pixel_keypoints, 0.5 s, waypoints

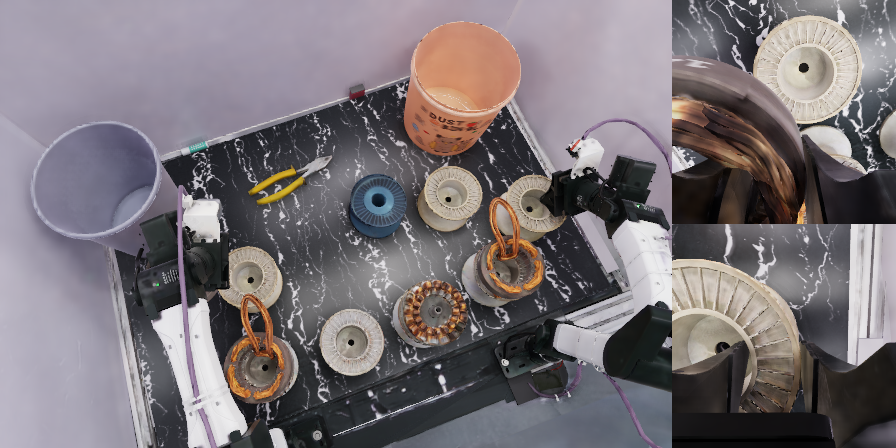R 494 -68 992, -24 -39 89, 94 -32 12, 38. L -231 90 833, 2 -13 99, 100 1 -2, 34. Camera 1045, 0 -31 -95

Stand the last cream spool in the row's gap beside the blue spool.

R760419429712400439719395435 L358595500385570500375570499
